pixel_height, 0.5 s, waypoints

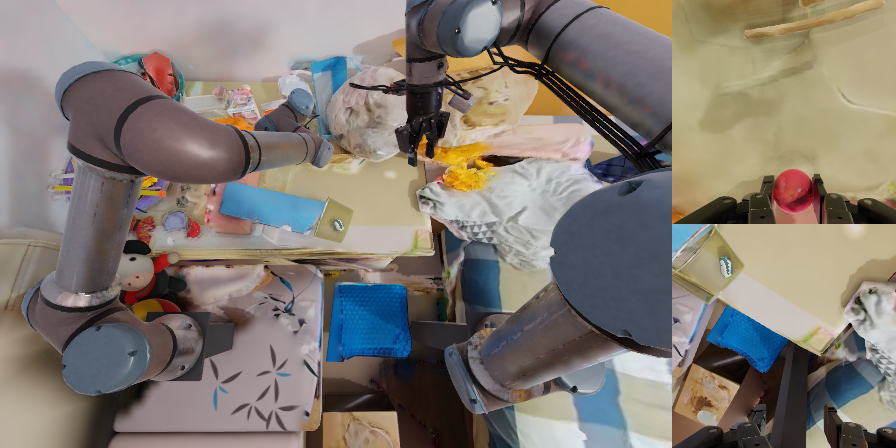R 217 564 364, 18 84 -52, 86 12 49, 50. L -226 894 586, -44 90 0, 0 0 -100, 33. Camera 942, 1 95 32, 100 -1 0

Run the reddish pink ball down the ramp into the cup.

R422158378500500500501 L273156061500500502467
